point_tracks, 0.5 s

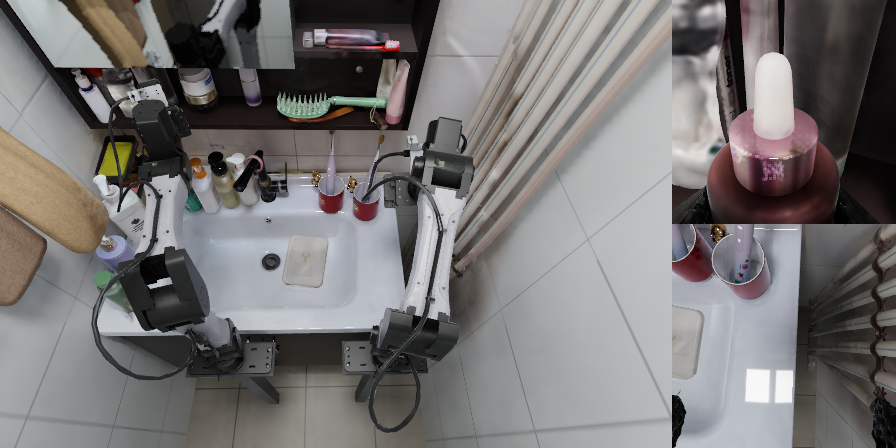R 166 -64 768, -2 6 100, 100 -3 2, 94. L -409 -266 806, -42 -69 58, 91 -35 24, 49. Camera 917, 2 -54 -84
0: (426.6, 186.0, 0.648)
1: (385.7, 195.6, 0.767)
2: (437.4, 194.4, 0.769)
10: (165.6, 137.4, 0.736)
11: (173.8, 104.8, 0.814)
12: (142.8, 112.9, 0.797)

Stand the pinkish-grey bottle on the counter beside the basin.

0: (426.7, 186.1, 0.648)
1: (385.8, 195.6, 0.767)
2: (437.4, 194.3, 0.769)
10: (165.8, 137.5, 0.736)
11: (177.4, 104.5, 0.818)
12: (139.6, 114.2, 0.797)
